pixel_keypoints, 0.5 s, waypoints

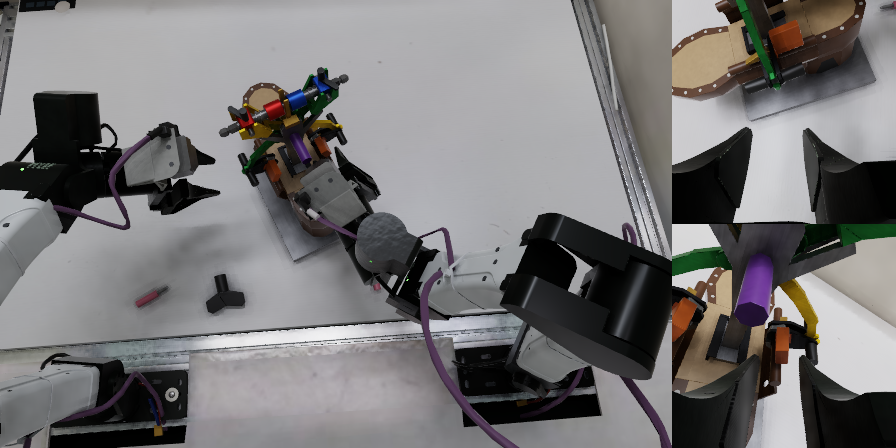R -13 -94 735, -45 -84 29, 82 -52 -25, 33. L -181 -70 724, 86 -11 51, 20 97 -12, 44. Camera 804, -1 -33 -94

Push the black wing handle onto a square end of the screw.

R533516498480426497512394495 L286436499379458500371398499
